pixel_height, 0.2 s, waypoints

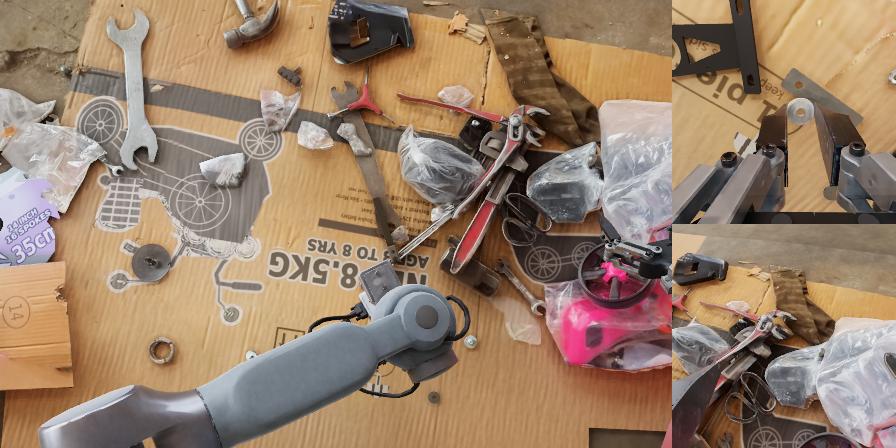R 381 968 269, -17 58 79, 98 2 20, 101. L 78 1185 107, -3 100 0, 90 3 44, 17. Camera 1218, 0 97 24, 100 0 0

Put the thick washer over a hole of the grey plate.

L386345028500500500497
